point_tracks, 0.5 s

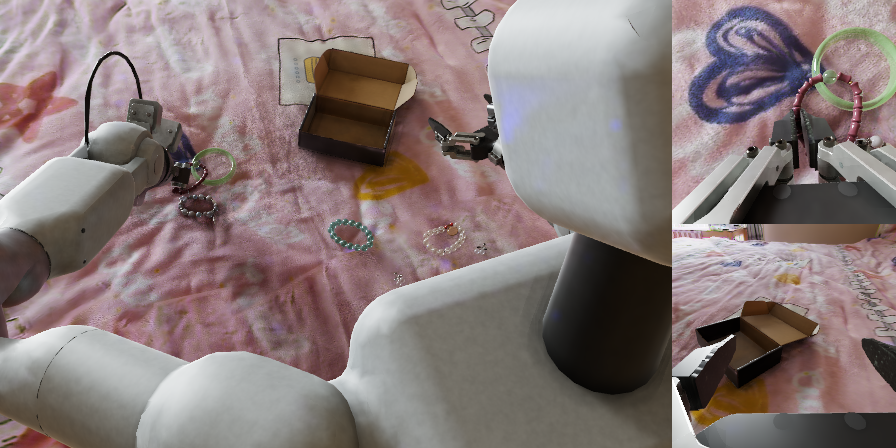R 184 -178 1143, -47 -55 69, 87 -41 26, 100. L -269 -76 1251, 0 5 100, 98 18 -1, 6. Camera 1021, -1 -54 -84
0: (505.6, 145.0, 1.059)
1: (423.4, 122.5, 1.127)
2: (489.0, 93.2, 1.158)
10: (157.4, 170.0, 1.131)
11: (182.4, 180.2, 1.251)
12: (167.3, 177.5, 1.251)

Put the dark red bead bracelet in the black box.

10: (159.5, 137.4, 1.080)
11: (183.8, 150.0, 1.200)
12: (171.6, 147.8, 1.200)
